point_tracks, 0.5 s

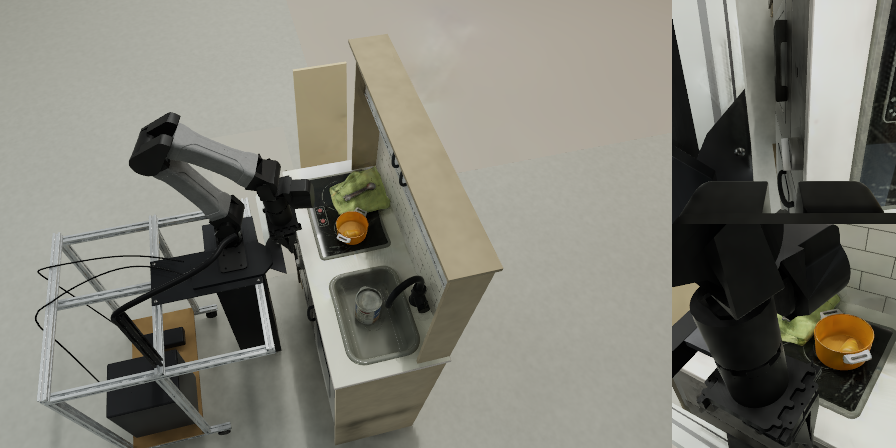R -116 66 1294, 12 55 83, 97 -26 3, 0. Camera 1135, 0 -57 -82
0: (281.4, 223.9, 1.195)
1: (287.5, 250.4, 1.294)
2: (295.0, 248.4, 1.295)

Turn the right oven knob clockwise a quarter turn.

0: (280.9, 223.7, 1.196)
1: (286.4, 250.1, 1.295)
2: (293.9, 248.2, 1.296)
